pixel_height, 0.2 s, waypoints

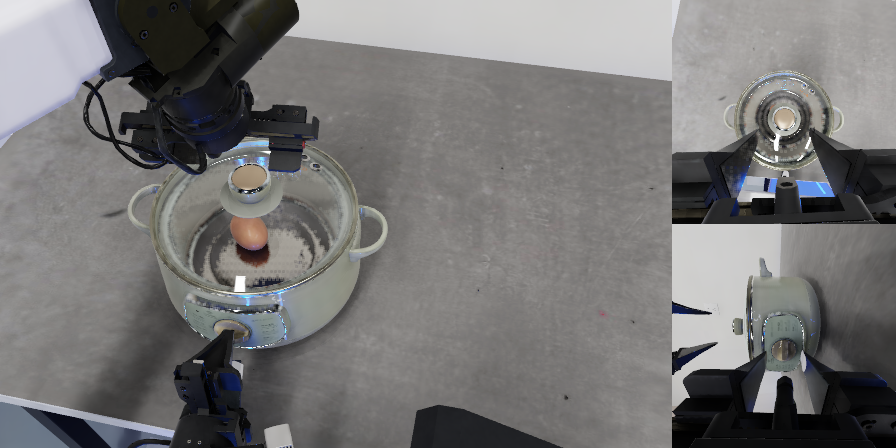R -111 539 259, 10 20 98, 1 98 -20, 46. L -96 390 392, 4 91 41, 100 0 -10, 70. Camera 629, 0 78 63, 100 0 0

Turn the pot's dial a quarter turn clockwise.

R226361102500500500523 L237160240500500500499
